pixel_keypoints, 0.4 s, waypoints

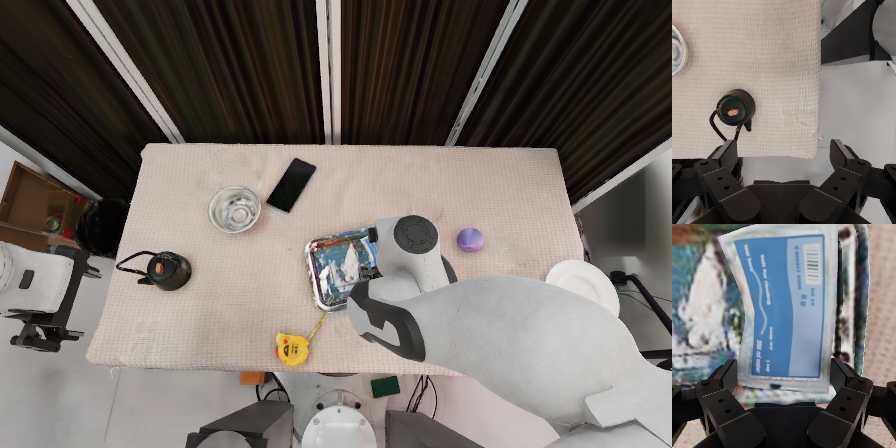R 124 127 869, 0 34 94, 99 -16 6, 79. L -399 127 573, 1 37 93, -6 93 -37, 85. Camera 897, 0 -37 -93

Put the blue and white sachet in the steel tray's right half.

R557561530532582526568574525 L192597501241670501261572501
